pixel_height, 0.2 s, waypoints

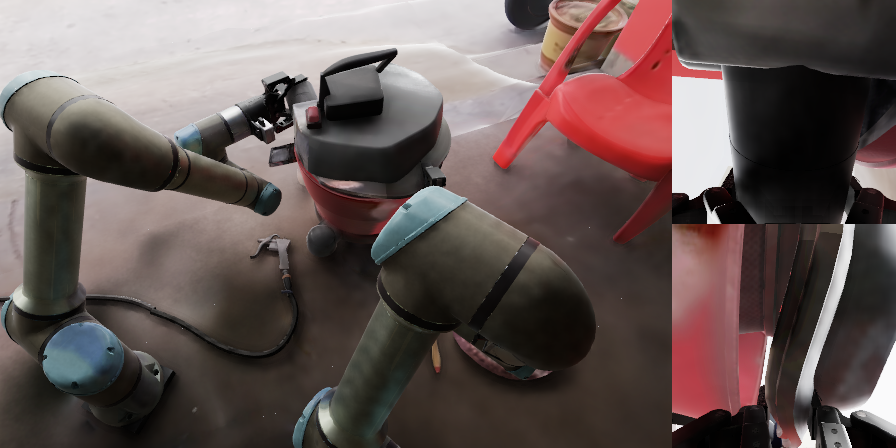R 194 679 632, -12 0 99, -7 -100 -1, 30. L -76 654 867, 80 -1 60, 4 100 -4, 74. Camera 975, 0 81 59, 100 0 0

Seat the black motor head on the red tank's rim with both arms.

R425171296500500500471 L304093318500500500459
